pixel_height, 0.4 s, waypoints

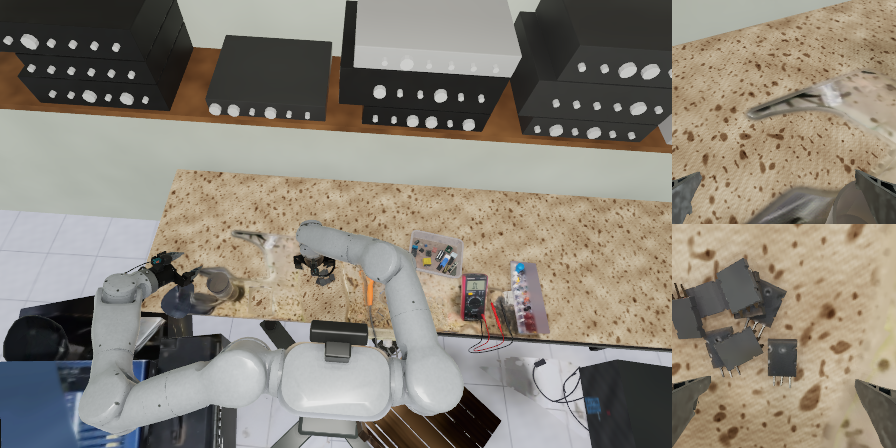R -48 1285 511, 0 100 1, -100 0 -9, 82. L -451 1147 470, 45 60 66, 83 -1 -56, 83. Camera 1324, 2 88 47, 100 -2 0

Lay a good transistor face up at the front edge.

R315267037500500499487
